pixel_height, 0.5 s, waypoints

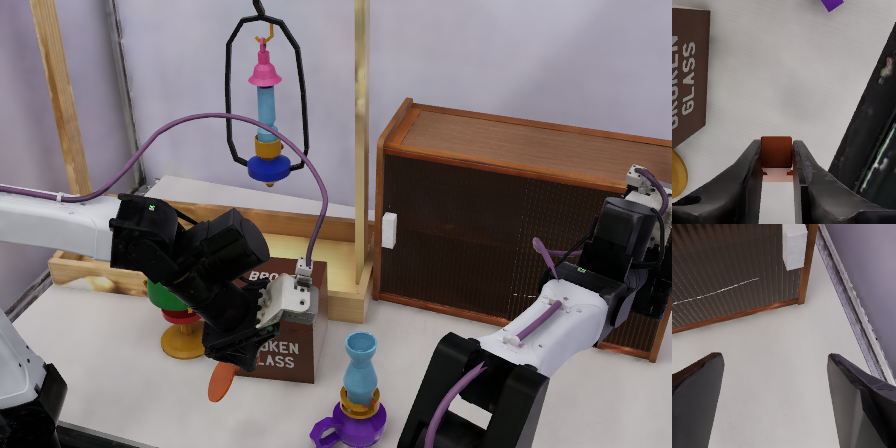R 386 629 806, 55 34 77, 81 0 -58, 60. L -113 714 756, 52 83 19, 0 22 -98, 16. Camera 884, 0 55 83, 100 0 0

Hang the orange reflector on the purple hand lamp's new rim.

R632282254500500500501 L304333219498453434484
